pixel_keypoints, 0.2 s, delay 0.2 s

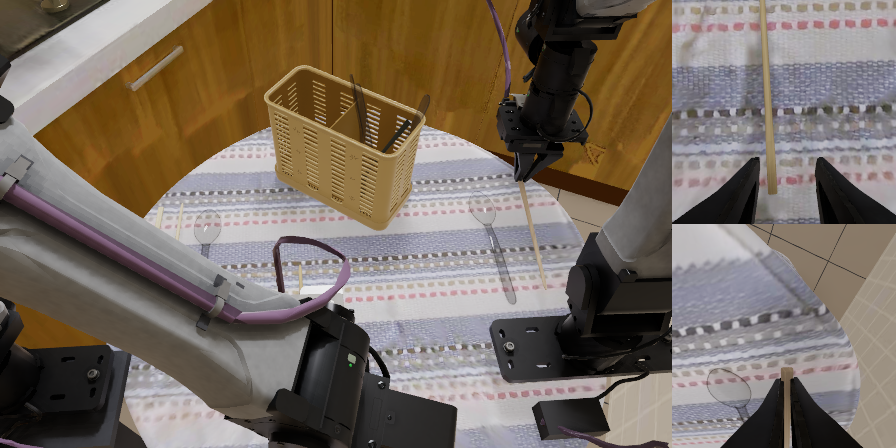R 265 -72 686, -1 69 73, 100 4 -3, 4. L -20 168 516, 0 18 98, 100 -3 1, 36. Camera 553, 0 -59 -80

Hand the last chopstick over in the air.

R706342536676445531688444533 L466773566494728556441735550
